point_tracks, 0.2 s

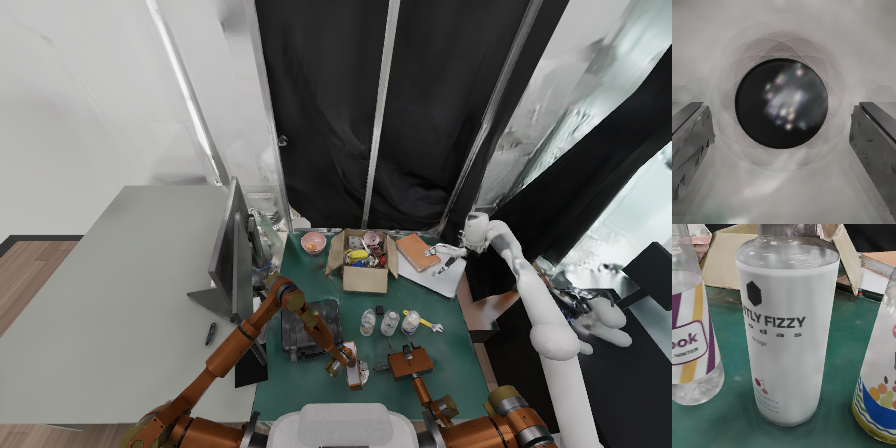R 269 495 1159, -22 -58 79, 97 -16 16, 81. L 84 626 1137, 17 66 73, 12 72 -68, 47. Camera 1329, 0 -68 -74
0: (411.1, 367.3, 1.065)
1: (387.7, 342.1, 1.151)
2: (409.8, 336.8, 1.167)
10: (352.4, 364.8, 1.050)
11: (357.3, 381.9, 1.114)
12: (354.6, 364.3, 1.160)

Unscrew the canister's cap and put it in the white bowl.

0: (411.1, 367.3, 1.064)
1: (387.7, 342.1, 1.151)
2: (409.7, 336.8, 1.167)
10: (352.4, 364.8, 1.050)
11: (357.4, 383.0, 1.111)
12: (354.5, 363.3, 1.163)
